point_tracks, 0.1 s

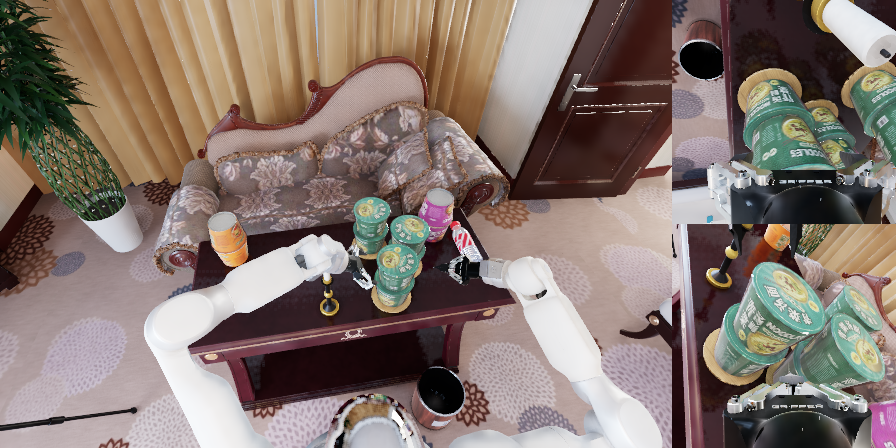R 326 141 1127, -57 4 82, 14 -98 15, 0. L 117 143 1111, 59 22 77, -33 -81 48, 102. Camera 1111, -3 -69 -72
0: (469.3, 269.9, 1.028)
1: (436.2, 270.5, 1.125)
2: (436.8, 264.4, 1.128)
10: (351.7, 263.9, 1.018)
11: (365.6, 252.4, 1.140)
12: (380.1, 285.8, 1.082)

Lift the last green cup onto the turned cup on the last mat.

0: (485.4, 266.7, 1.005)
1: (449.7, 273.5, 1.099)
2: (451.6, 254.7, 1.108)
10: (341.9, 261.0, 0.989)
11: (356.9, 249.2, 1.112)
12: (371.4, 283.6, 1.054)
